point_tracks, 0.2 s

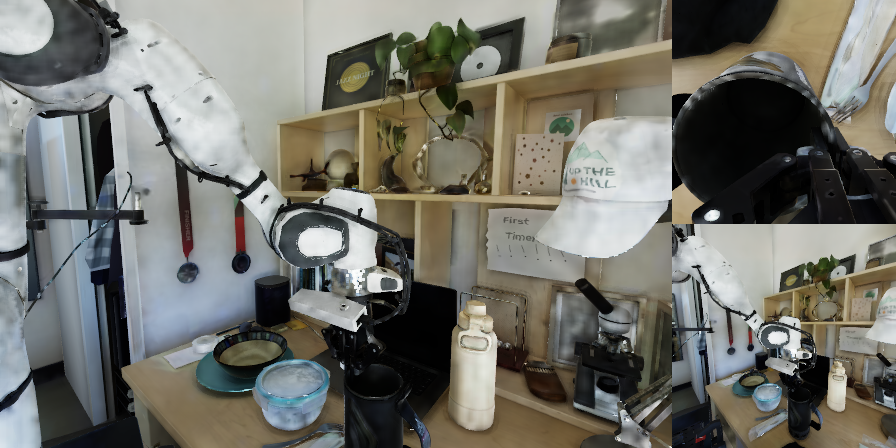R 30 284 603, 1 99 13, -77 -7 63, 9. Camera 515, 0 -99 -12
0: (352.1, 315.2, 0.588)
1: (358.6, 380.1, 0.594)
2: (345.9, 374.4, 0.612)

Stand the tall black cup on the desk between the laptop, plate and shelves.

0: (350.9, 315.7, 0.587)
1: (355.0, 380.1, 0.595)
2: (346.2, 376.0, 0.608)
